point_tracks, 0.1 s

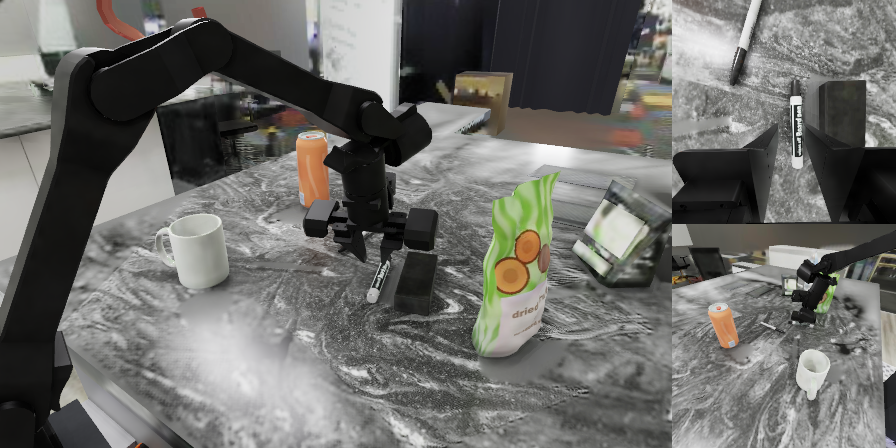R 58 52 626, 15 73 67, 94 10 -32, 27. Camera 373, -3 -89 -45
0: (366.1, 197.4, 0.546)
1: (359.0, 255.6, 0.634)
2: (388.7, 259.6, 0.619)

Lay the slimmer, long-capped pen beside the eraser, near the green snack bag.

0: (331.5, 192.2, 0.558)
1: (339.7, 238.3, 0.661)
2: (371.4, 243.6, 0.635)
